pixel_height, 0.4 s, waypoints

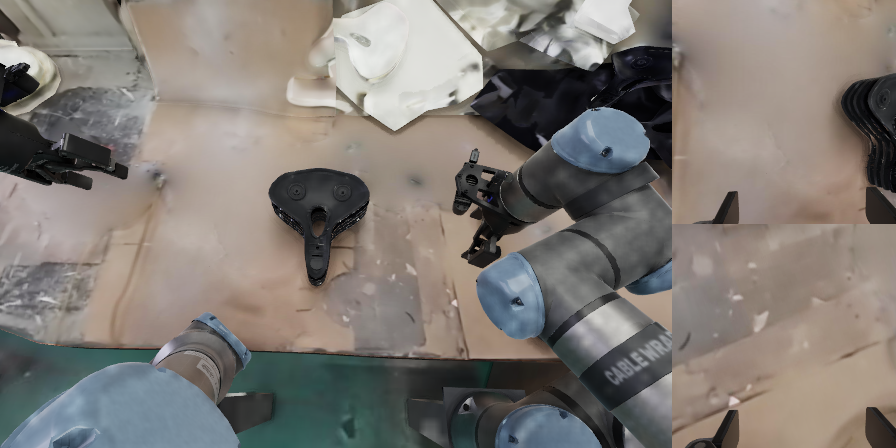R 239 586 260, -11 99 8, 35 -4 94, 86. L -394 445 312, 36 91 19, 93 -36 -3, 86. Camera 753, -3 89 45, 100 3 0

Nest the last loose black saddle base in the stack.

R558241163492440502501 L109179308500501500499
